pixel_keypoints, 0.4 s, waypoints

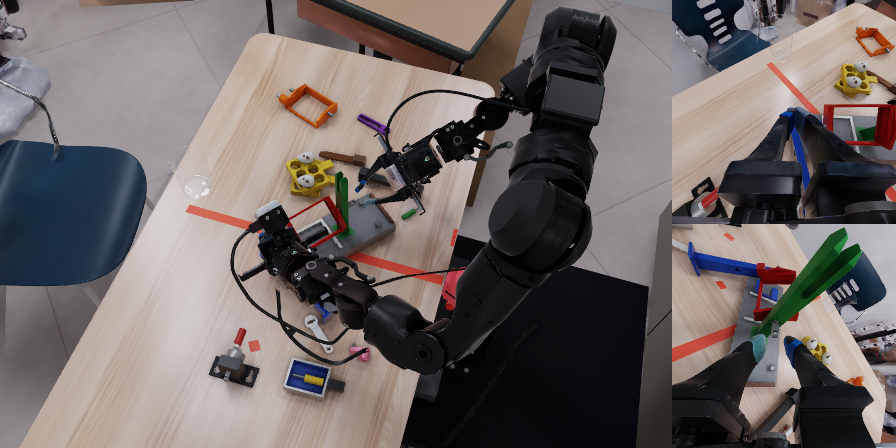R 53 -55 1262, -83 48 28, -51 -86 -3, 23. L -121 23 1181, -47 -34 81, 83 -47 29, 0. Camera 1151, 0 -54 -84

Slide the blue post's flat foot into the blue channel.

R584407499535473498522439498 L489590509466558516448578510
